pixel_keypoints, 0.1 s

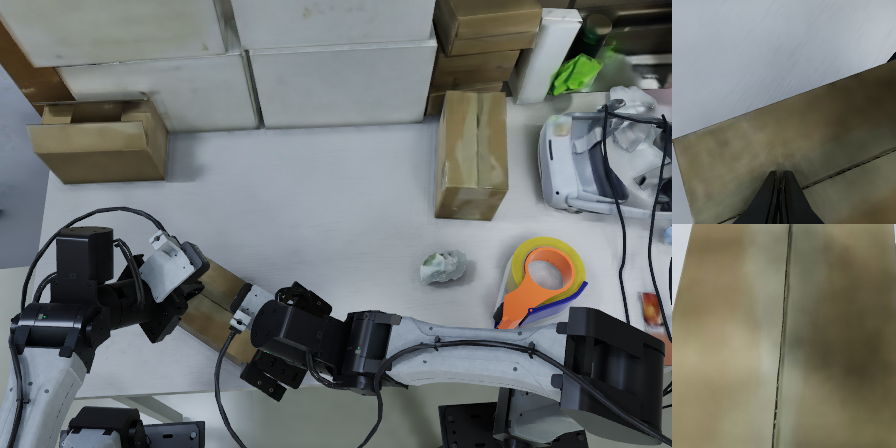R -97 157 902, -56 4 83, 46 -82 35, 98. L -199 89 900, 55 -9 83, 61 72 -33, 4. Camera 990, 0 -40 -92

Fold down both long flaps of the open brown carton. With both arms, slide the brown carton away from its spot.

R472690506408719509451621506 L287617501360603503353587502
